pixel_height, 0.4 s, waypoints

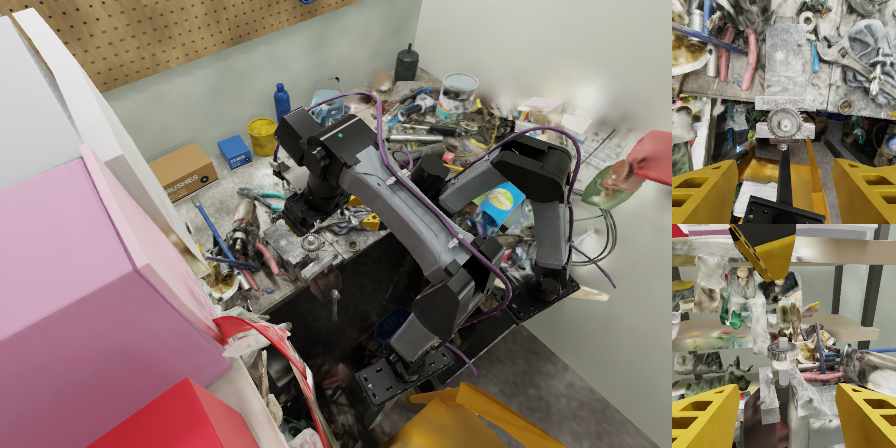R 51 626 486, -85 -12 -52, -52 1 85, 57. L -47 543 409, -22 95 22, 71 0 70, 56. Camera 827, 0 81 58, 100 0 0

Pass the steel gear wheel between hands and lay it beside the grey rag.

R331223192495488509501 L312217283500500500501
